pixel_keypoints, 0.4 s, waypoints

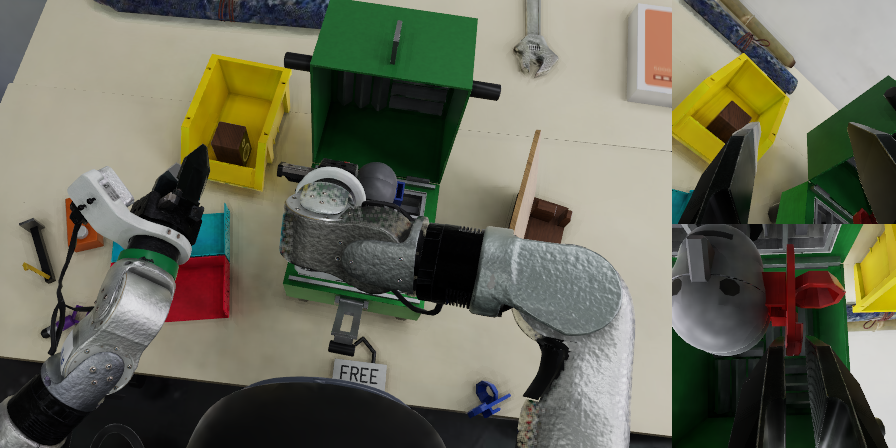R 9 -59 584, 13 -36 92, -98 -21 5, 7. L -161 -66 562, 12 -83 54, 71 -31 -63, 48. Camera 683, 0 -40 -92

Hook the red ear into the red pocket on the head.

R494476504527429503490417504 L316553500367391503336425498
